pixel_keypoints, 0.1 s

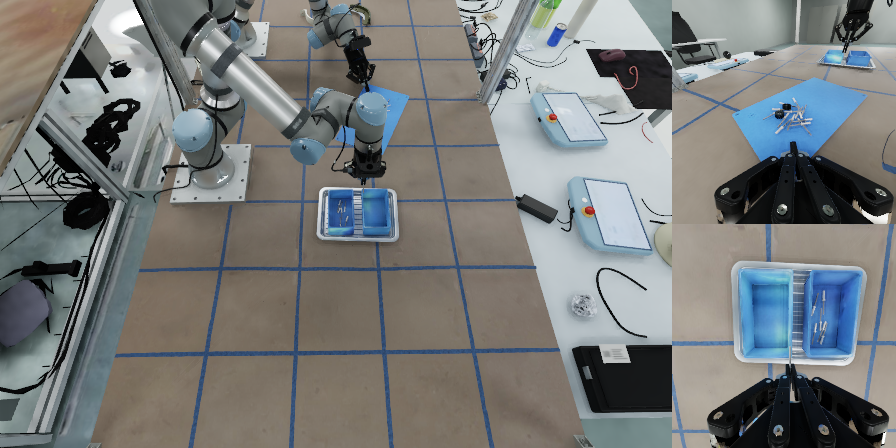R 87 -139 1117, -1 48 88, -100 1 -1, 5. L 126 -547 1410, 36 92 13, -90 38 -21, 0. Camera 993, 0 -48 -88

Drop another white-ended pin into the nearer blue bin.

R511434458513470462508468463 L521255500
